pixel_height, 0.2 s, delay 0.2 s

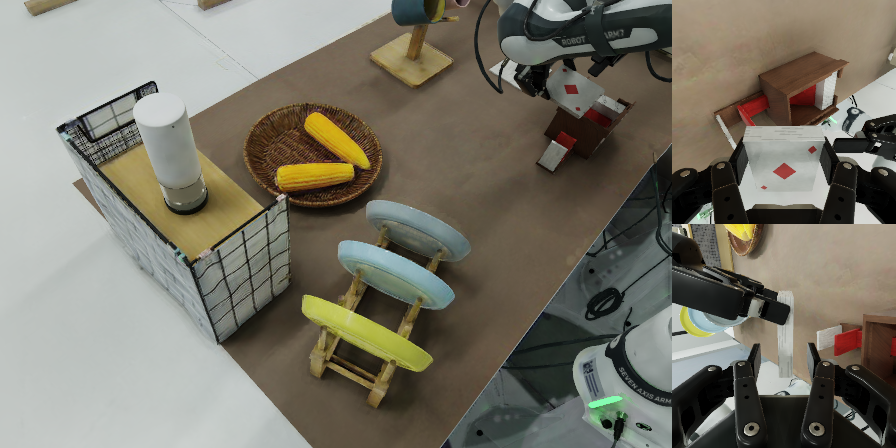R 547 526 769, -64 57 -52, 44 82 36, 47. L 483 564 757, 64 77 8, 63 -58 52, 67. Camera 732, 6 82 57, 100 -7 0

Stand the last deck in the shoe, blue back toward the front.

R596066203500500500499 L557083166500500500460
